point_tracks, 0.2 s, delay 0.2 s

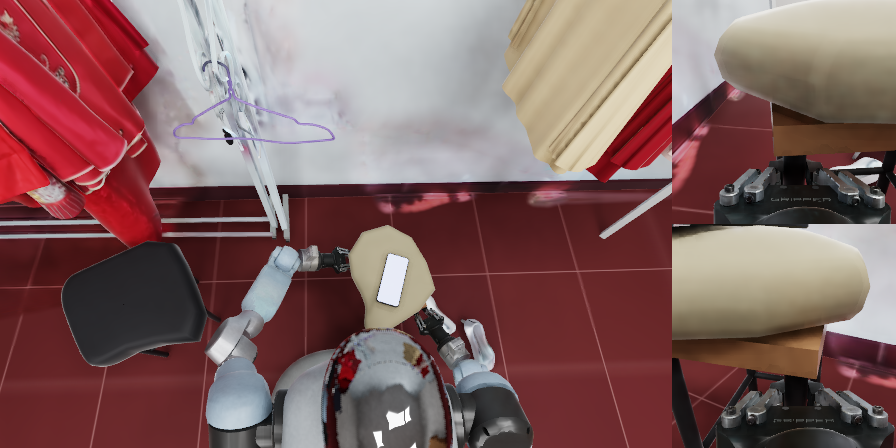R 264 265 1300, -43 -60 67, 88 -43 19, 22. L 101 130 1368, 91 3 41, 14 91 -39, 22. Camera 1631, 0 -39 -92
0: (434.8, 329.5, 1.220)
1: (408.2, 304.7, 1.296)
2: (418.6, 298.9, 1.304)
10: (333.4, 260.4, 1.319)
11: (365.0, 265.7, 1.359)
12: (363.0, 254.6, 1.376)

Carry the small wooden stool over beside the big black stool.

0: (435.2, 328.3, 1.211)
1: (410.9, 301.9, 1.289)
2: (415.9, 299.1, 1.292)
10: (332.8, 258.8, 1.309)
11: (364.2, 261.1, 1.353)
12: (363.3, 255.8, 1.361)
